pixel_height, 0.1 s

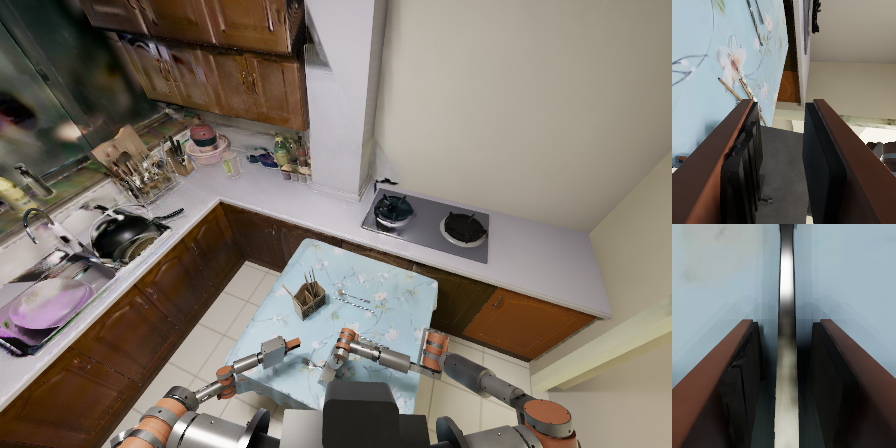R -44 1301 369, -22 97 9, 39 0 92, 20. L -166 1166 436, 87 21 45, 19 -98 10, 17. Camera 1318, 0 72 69, 100 0 0

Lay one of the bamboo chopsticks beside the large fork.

R327369036500500500499 L297343152500500500499
